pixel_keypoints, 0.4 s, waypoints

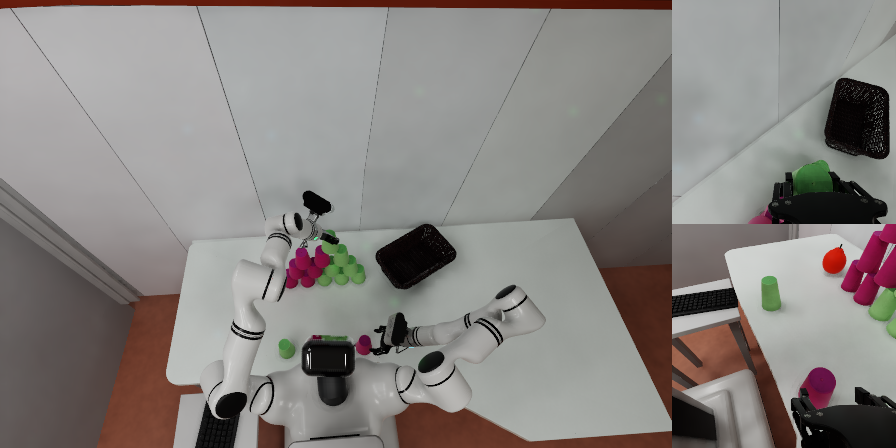R 137 400 1297, -56 30 77, 28 -81 52, 61. L -22 41 1268, 32 12 94, 80 49 -34, 45. Camera 1431, -2 -54 -84

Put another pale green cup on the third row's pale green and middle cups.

R558671519531694515537656519 L481515506500526507488514504
